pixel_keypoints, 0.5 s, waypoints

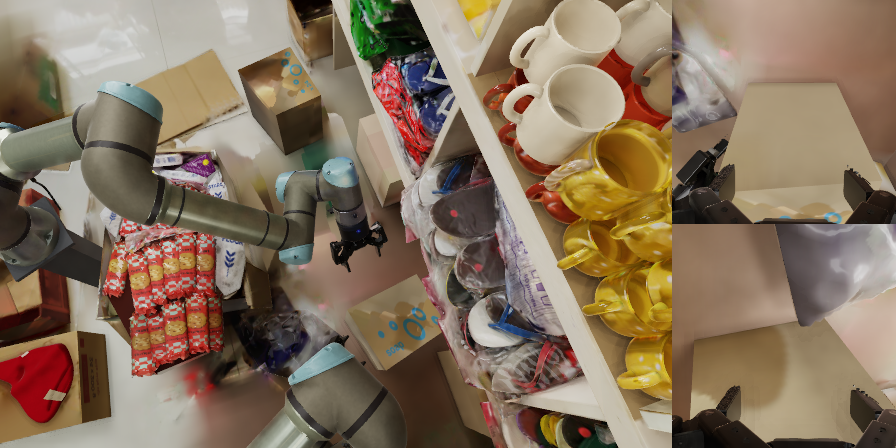R 55 372 1318, 39 -28 88, -52 -85 -4, 88. L 75 103 1196, 23 72 65, 90 -41 14, 88. Camera 1087, 0 -31 -95

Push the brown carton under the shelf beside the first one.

R503721514528709513509664513 L519510500545544500510569500
